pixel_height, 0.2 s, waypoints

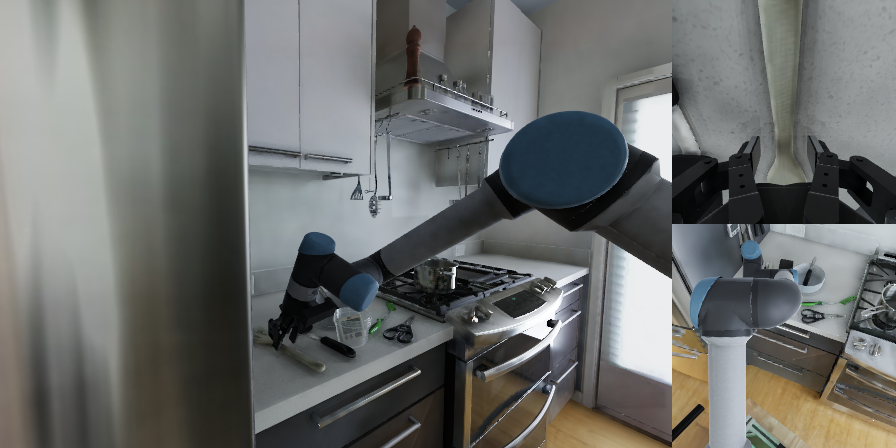R -129 347 672, -31 91 27, -66 0 -75, 43. Camera 379, 0 7 100, 100 0 0

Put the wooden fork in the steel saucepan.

R285341029500500500501
